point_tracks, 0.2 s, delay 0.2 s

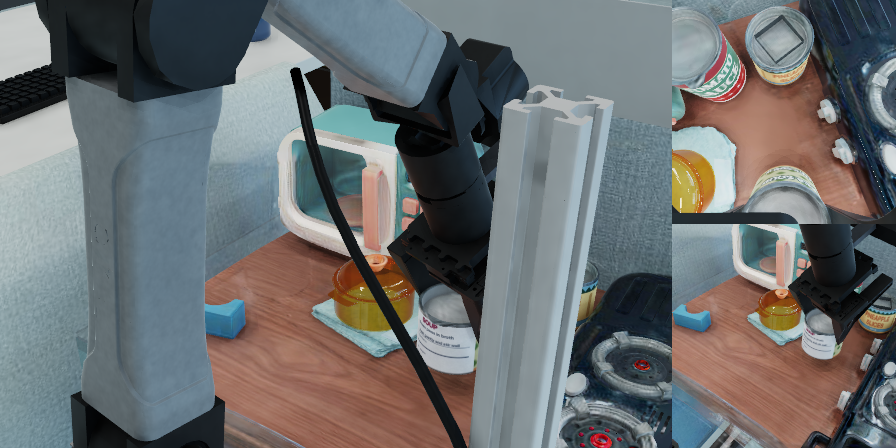R 107 82 760, 34 65 67, 60 40 -69, 63. Camera 511, 0 -88 -48
0: (416.6, 229.0, 0.679)
1: (422.7, 293.9, 0.789)
2: (486.7, 337.1, 0.731)

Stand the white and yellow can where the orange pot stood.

0: (430.2, 240.3, 0.688)
1: (441.1, 309.8, 0.791)
2: (492.2, 350.3, 0.738)
